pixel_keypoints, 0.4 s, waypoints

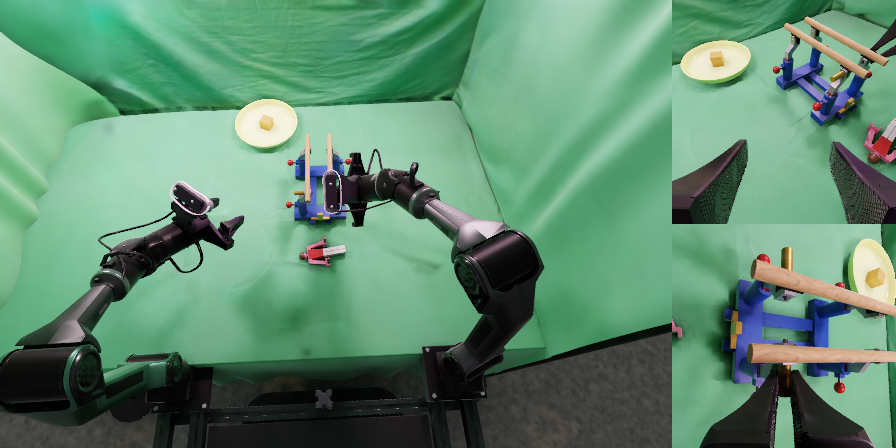R 13 -77 896, -45 -3 89, -4 -100 -5, 9. L -241 -27 828, 52 -38 76, 80 53 -28, 70. Camera 883, 1 -46 -89

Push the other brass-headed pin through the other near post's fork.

R531449502505465502504440501 L357499499412475505376457508
